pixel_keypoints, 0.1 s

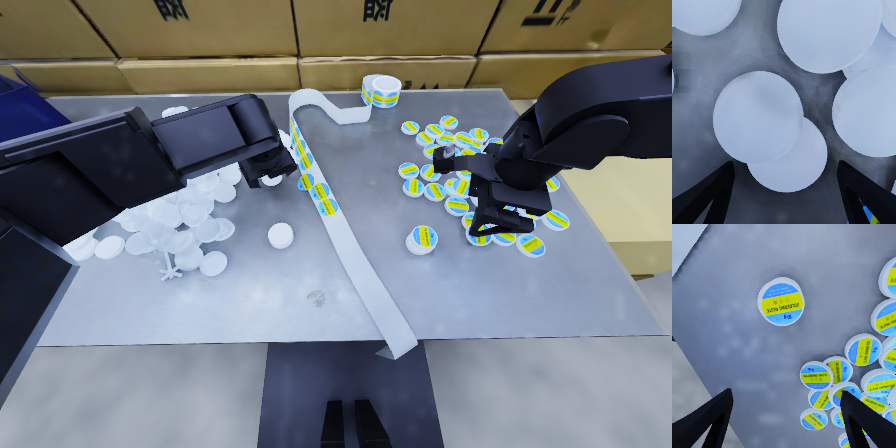R 230 -21 350, 0 48 88, 27 -84 46, 77. L -167 -121 561, -12 25 96, 87 -44 23, 73. Base. Camera 447, -1 -49 -87

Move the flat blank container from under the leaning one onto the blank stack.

R699397500641521496639445503 L428392500452422498422441502 B500500500
